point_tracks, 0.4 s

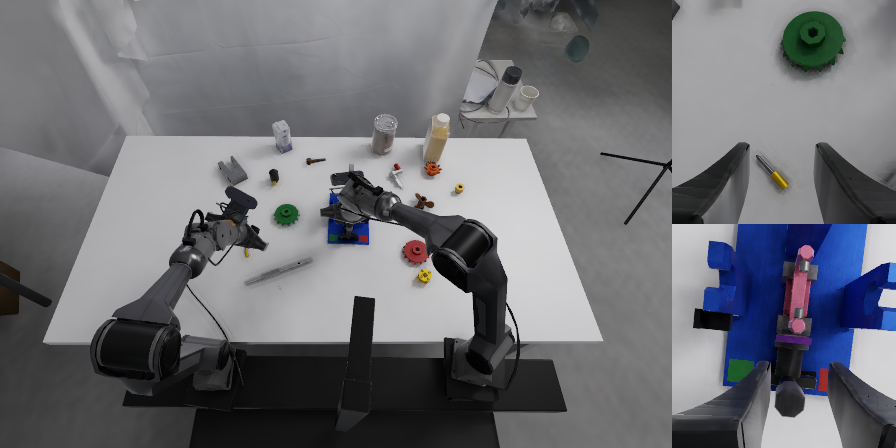R 41 -19 987, 0 21 98, 100 -8 1, 34. L -224 12 922, 12 -5 99, 88 47 -8, 35. Camera 927, 2 -52 -85
0: (353.2, 205.5, 0.870)
1: (341.4, 217.9, 0.987)
2: (361.2, 216.4, 0.988)
10: (228.2, 232.4, 0.803)
11: (257.0, 234.0, 0.919)
12: (238.5, 223.8, 0.924)

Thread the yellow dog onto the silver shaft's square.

0: (358.9, 211.2, 0.825)
1: (347.8, 224.9, 0.942)
2: (366.8, 216.4, 0.945)
10: (227.1, 242.6, 0.812)
11: (253.3, 256.5, 0.923)
12: (239.6, 242.1, 0.935)
